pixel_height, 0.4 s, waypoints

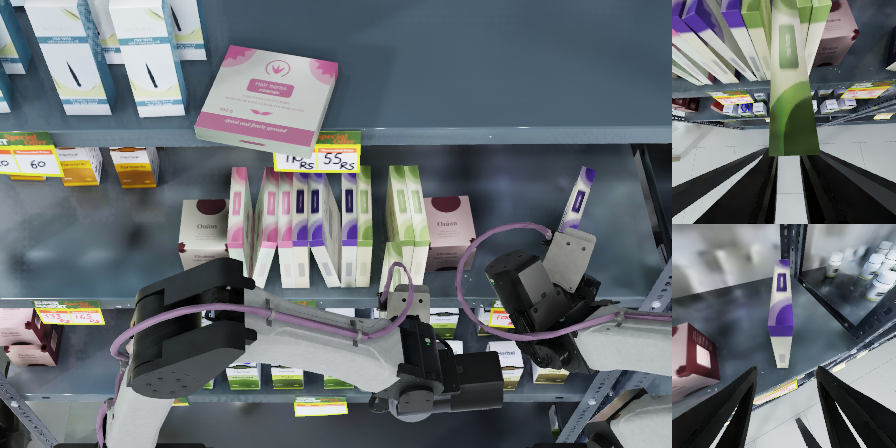R 311 1009 605, 35 50 79, 92 -1 -40, 59. L 77 994 481, -2 74 67, 100 5 -2, 21. Camera 1103, 0 83 56, 100 0 0

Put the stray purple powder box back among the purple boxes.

R557248096501497503495 L392339105500496502488
